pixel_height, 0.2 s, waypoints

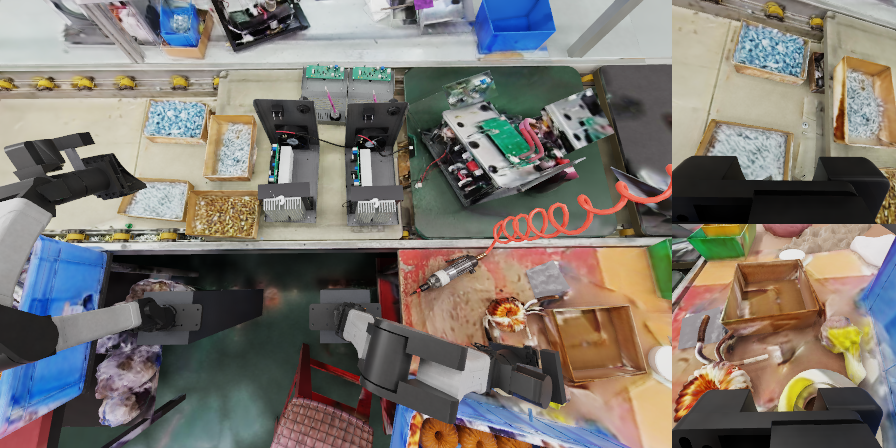R 432 748 -166, 80 60 2, 0 3 -100, 18. L -530 672 257, 13 80 59, 98 -21 7, 23. Camera 853, 0 97 23, 100 0 0

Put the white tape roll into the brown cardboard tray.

R515356129498500494482 L138187182500500500501
